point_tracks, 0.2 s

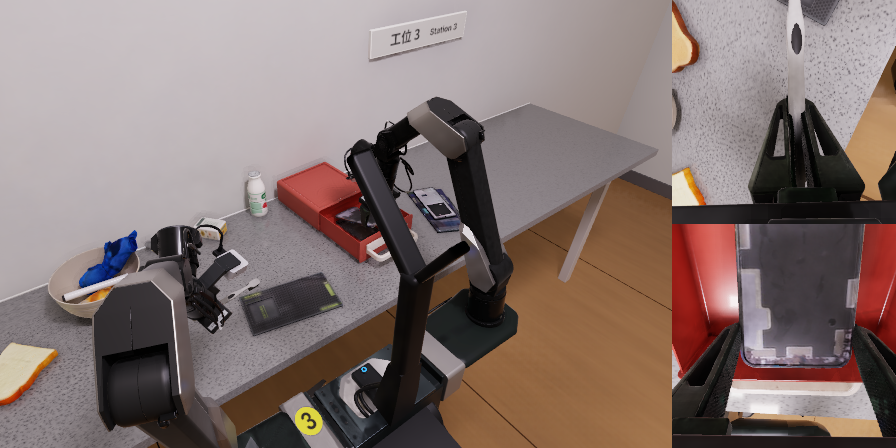R 107 -19 1209, -9 72 69, 77 -39 51, 73. L -230 159 837, 2 35 94, 76 60 -24, 10. Camera 800, 0 -80 -60
0: (382.8, 181.8, 1.127)
1: (362.9, 223.7, 1.186)
2: (388.1, 210.4, 1.233)
10: (191.0, 297.2, 0.724)
11: (217.7, 314.9, 0.833)
12: (206.5, 304.5, 0.840)

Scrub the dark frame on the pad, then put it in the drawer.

0: (385.0, 194.3, 1.140)
1: (365.7, 233.2, 1.204)
2: (387.7, 221.2, 1.246)
10: (191.1, 297.2, 0.724)
11: (215.9, 313.2, 0.834)
12: (208.4, 306.3, 0.839)
